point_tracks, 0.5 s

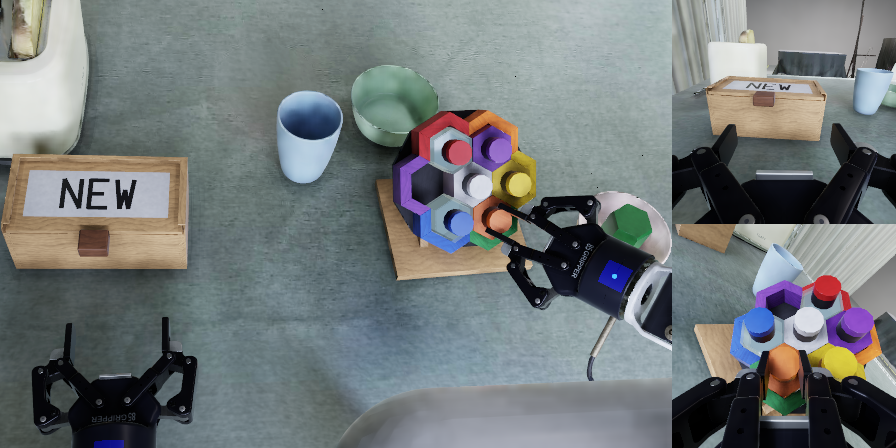R 190 -1 939, -73 -41 54, 46 -89 -6, 27. L -215 97 822, -11 -84 54, 99 -4 13, 88. Camera 845, 13 -54 -83
0: (599.7, 270.1, 0.874)
1: (493.8, 241.5, 0.940)
2: (513.5, 204.4, 0.937)
10: (114.5, 440.5, 0.758)
11: (174.5, 319.1, 0.829)
12: (62.7, 325.6, 0.815)

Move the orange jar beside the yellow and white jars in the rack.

0: (599.7, 269.3, 0.874)
1: (490.6, 246.8, 0.940)
2: (516.7, 197.6, 0.937)
